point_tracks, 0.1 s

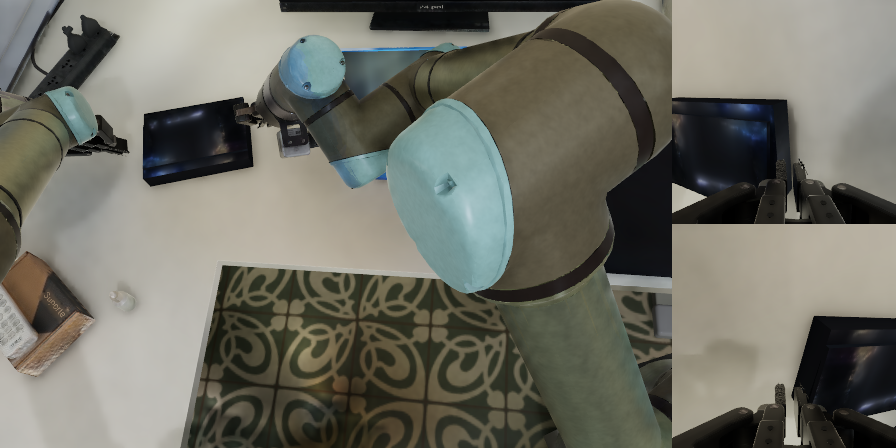R -120 -177 1026, -32 4 95, -93 18 -32, 10. L -377 -134 1047, 58 11 81, -80 27 53, 8. Camera 902, -16 -39 -91
0: (281.4, 102.7, 0.912)
1: (273.5, 118.1, 1.030)
2: (256.6, 120.3, 1.021)
10: (51.2, 129.5, 0.950)
11: (112.7, 149.0, 1.055)
12: (122.7, 143.5, 1.040)

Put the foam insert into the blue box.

0: (281.1, 103.6, 0.915)
1: (273.4, 118.8, 1.034)
2: (256.4, 121.0, 1.024)
10: (54.6, 130.4, 0.954)
11: (115.6, 149.7, 1.058)
12: (125.5, 144.2, 1.043)
